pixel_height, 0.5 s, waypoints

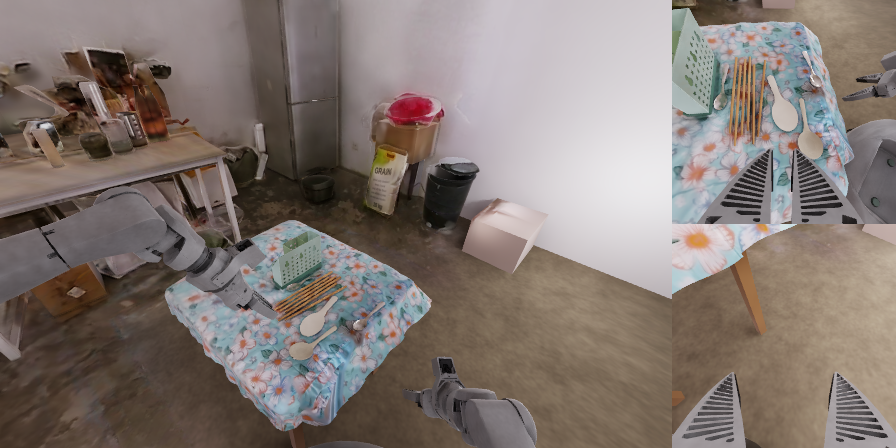R 263 845 396, 1 86 51, 100 0 -3, 119. L -169 562 462, 40 89 23, 61 -7 -79, 25. Base. Camera 721, 0 54 84, 100 0 0

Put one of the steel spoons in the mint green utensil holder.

L270310160500500500501 B518484506
